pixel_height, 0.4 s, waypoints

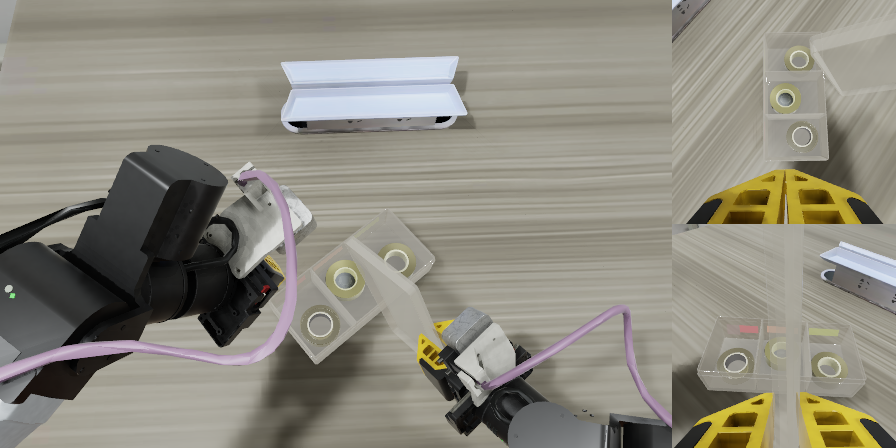R 104 606 125, -60 38 71, 74 -8 67, 11. L -67 524 175, 46 81 35, 64 -3 -77, 0. Camera 766, 0 92 39, 100 0 0

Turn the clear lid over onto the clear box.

R433338155568457418489 L260270235501499504500
